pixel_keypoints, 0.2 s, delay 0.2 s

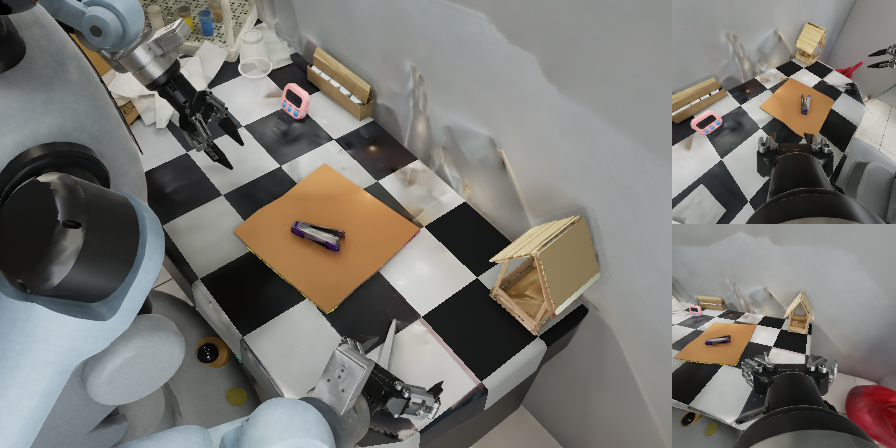R 100 183 883, 50 -12 86, 78 48 -40, 104. L -178 -124 1153, 57 65 50, -17 69 -70, 67. Camera 930, 1 -63 -78

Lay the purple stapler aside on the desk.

L383355486416457491431411485
